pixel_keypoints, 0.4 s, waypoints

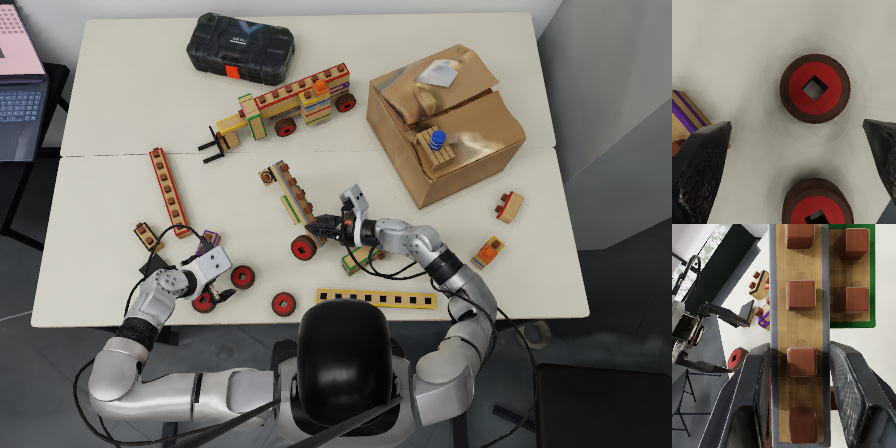R -45 -1 969, -93 -14 34, 36 -39 84, 31. L -237 108 996, 44 -3 90, 52 82 -23, 75. Camera 1034, -1 -32 -95

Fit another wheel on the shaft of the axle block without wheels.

R534513499476503513480497486 L356591506408611504384552509
